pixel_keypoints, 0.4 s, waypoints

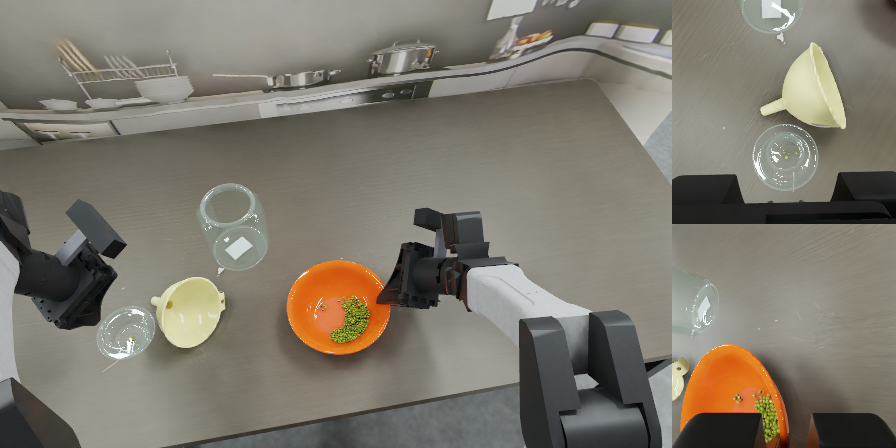R 81 132 857, -60 8 79, 78 24 57, 4. L -369 136 743, 27 31 91, 70 59 -40, 23. Camera 824, 0 -58 -82

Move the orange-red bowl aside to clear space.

R604547496546547498554550495 L187618501261650502248624499
